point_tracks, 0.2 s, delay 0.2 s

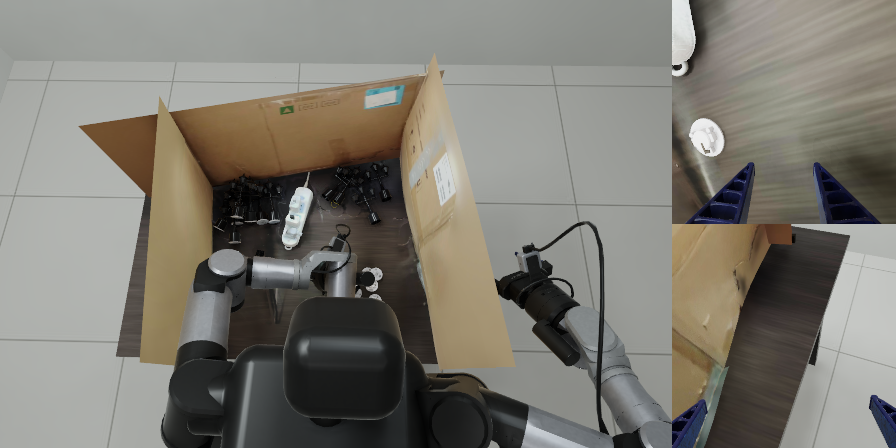R 411 94 1101, -30 -50 81, 94 -32 15, 103. L -60 151 1281, -24 6 97, 88 44 19, 41. Camera 1305, -1 -34 -94
0: (530.7, 291.4, 1.003)
1: (477.5, 269.6, 1.092)
2: (520.8, 253.5, 1.110)
10: (324.3, 278.2, 1.165)
11: (324.5, 280.0, 1.287)
12: (306.2, 271.3, 1.275)

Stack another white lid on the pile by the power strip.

10: (351.5, 298.7, 1.144)
11: (362.4, 295.4, 1.262)
12: (343.9, 285.4, 1.265)
